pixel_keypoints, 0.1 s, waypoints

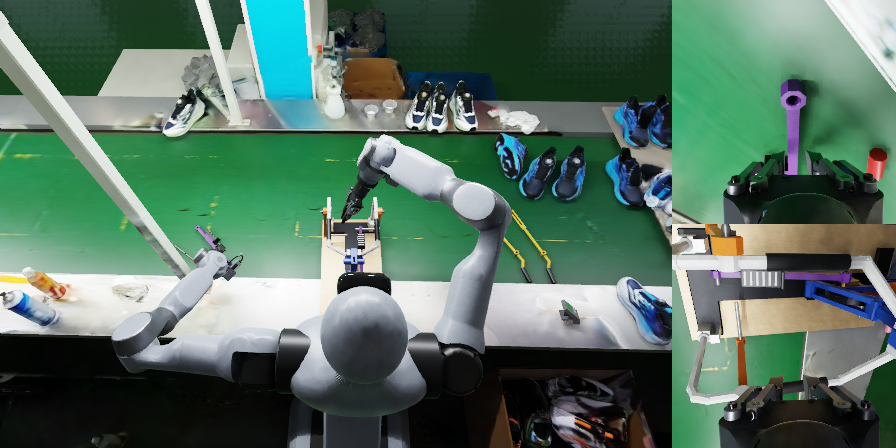R 25 -18 1284, -40 66 64, 4 71 -71, 23. L -488 104 1524, -27 -11 96, -69 71 -12, 24. Camera 1330, -1 -54 -84

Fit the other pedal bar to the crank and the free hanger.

R522455500507485503507501497 L379545503377541504383532503
